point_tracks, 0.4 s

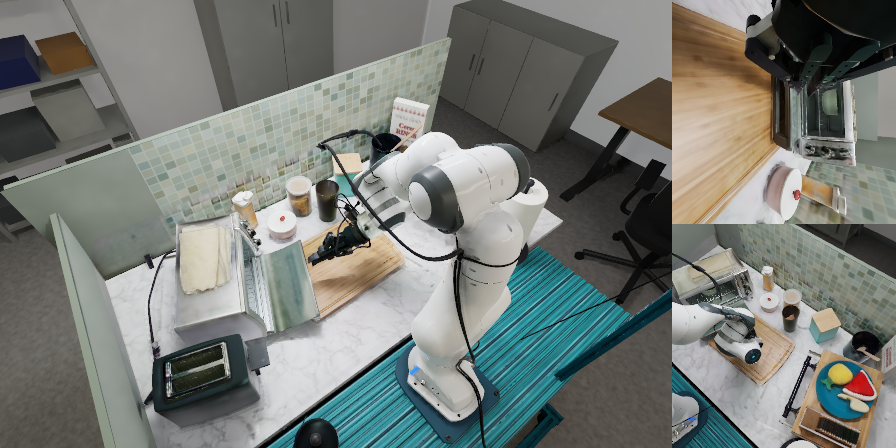R -78 122 1183, -80 52 30, -55 -43 -71, 16. Camera 1100, 0 -65 -76
0: (341.7, 242.6, 1.147)
1: (315.7, 262.8, 1.196)
2: (309.1, 258.8, 1.170)

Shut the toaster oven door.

0: (349.5, 251.5, 1.185)
1: (322.3, 270.7, 1.226)
2: (316.8, 266.8, 1.199)
